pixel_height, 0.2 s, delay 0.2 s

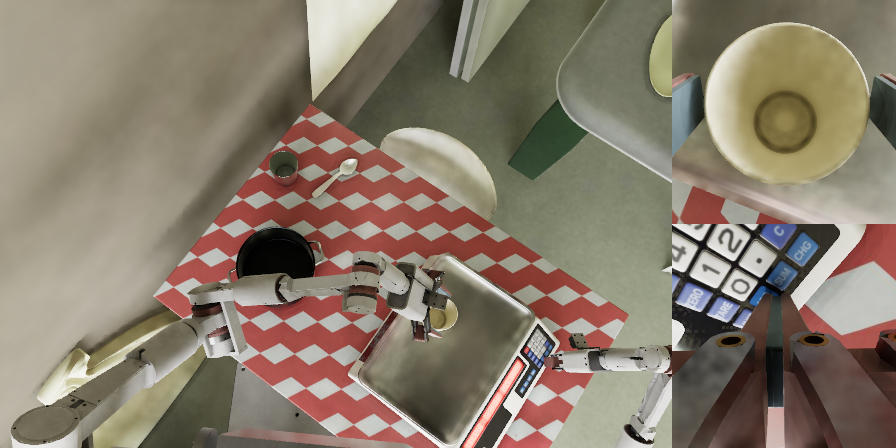R 468 1357 93, -23 97 5, 97 23 6, 0. L 215 1227 176, 52 84 -16, -27 -1 -96, 77. Camera 1406, 0 96 29, 100 0 0

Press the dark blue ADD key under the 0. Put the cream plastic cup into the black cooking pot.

R560367069500500500500 L437310205500500500448
